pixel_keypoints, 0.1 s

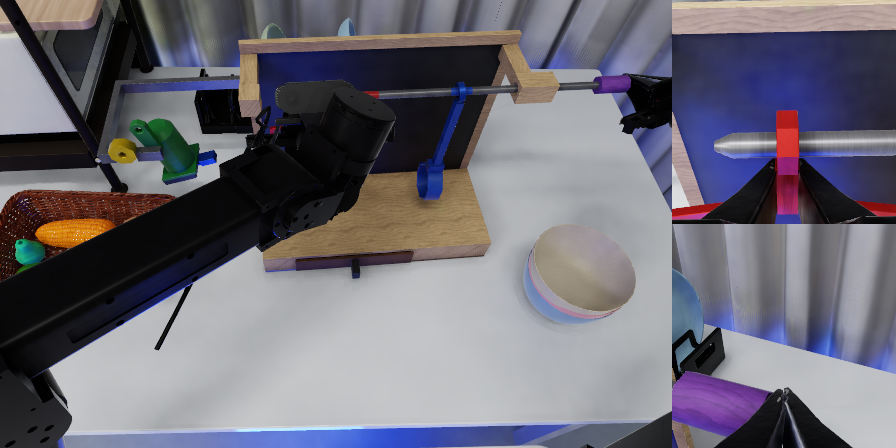R 391 -191 615, -39 -60 70, 92 -32 24, 0. L -25 -144 596, -10 -60 79, 99 -6 8, 10. Camera 699, 3 -55 -84

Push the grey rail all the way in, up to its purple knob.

R858349497771293495785285497 L488401500488334499473335501
